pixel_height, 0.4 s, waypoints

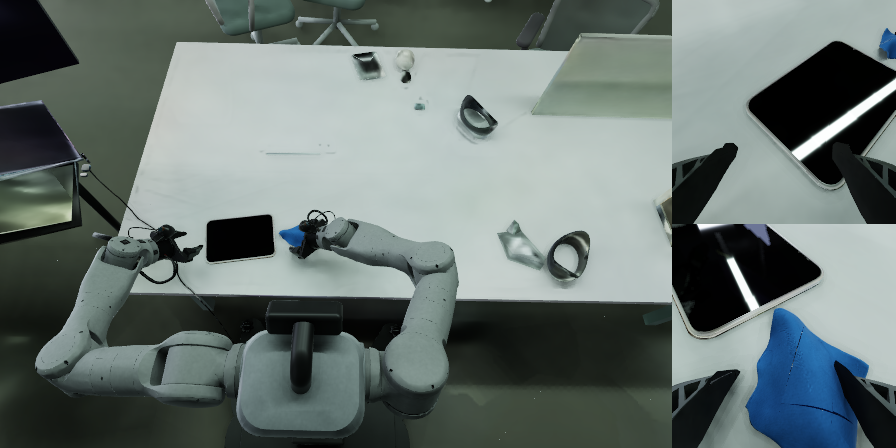R -118 1235 592, -62 72 31, 45 0 89, 81. L -449 1170 554, 42 72 55, 81 -1 -59, 82. Camera 1252, 1 88 47, 100 -1 0

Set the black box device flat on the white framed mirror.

R299238038500500500501 L157249079493454502501
